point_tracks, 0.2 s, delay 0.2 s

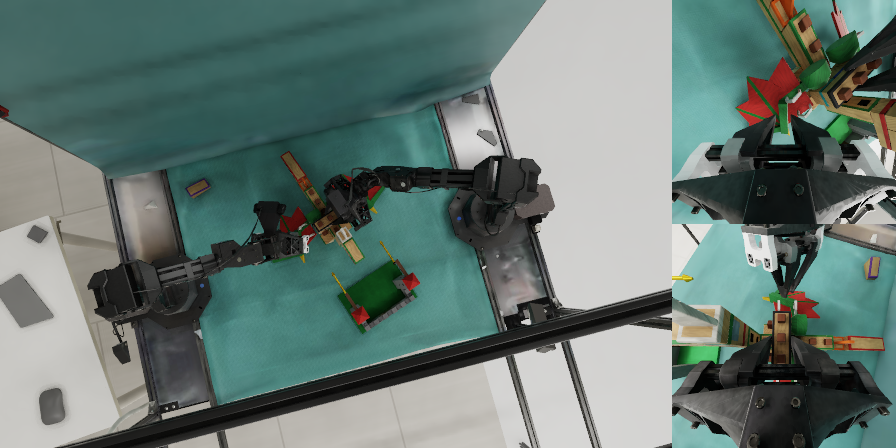R -12 -19 1364, -57 47 67, -57 -82 10, 31. L -120 41 1393, 36 -15 92, 93 4 -36, 24. Camera 1495, 1 -12 -99
0: (358.1, 194.6, 1.283)
1: (336.9, 224.7, 1.361)
2: (326.5, 209.5, 1.366)
10: (272.6, 246.9, 1.283)
11: (300.3, 239.1, 1.385)
12: (286.1, 238.3, 1.401)

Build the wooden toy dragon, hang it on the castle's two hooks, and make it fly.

0: (358.0, 194.5, 1.283)
1: (333.7, 220.1, 1.363)
2: (329.6, 214.1, 1.365)
10: (248.9, 221.2, 1.279)
11: (274.1, 216.8, 1.389)
12: (259.6, 213.3, 1.398)
